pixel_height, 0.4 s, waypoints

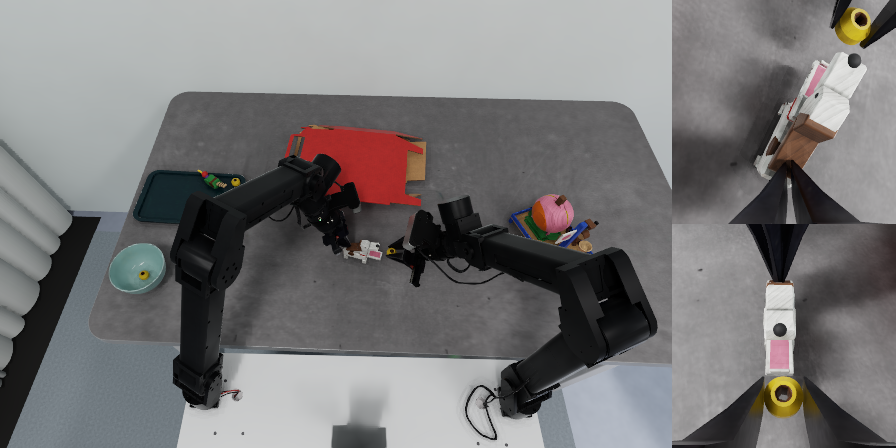R 121 809 430, -72 65 23, 30 -1 95, 21. L 16 818 457, 48 86 -15, 16 -25 -95, 0. Camera 872, -1 85 53, 100 1 0

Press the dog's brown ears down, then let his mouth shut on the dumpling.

R381251058498497502488 L347244050500501501500
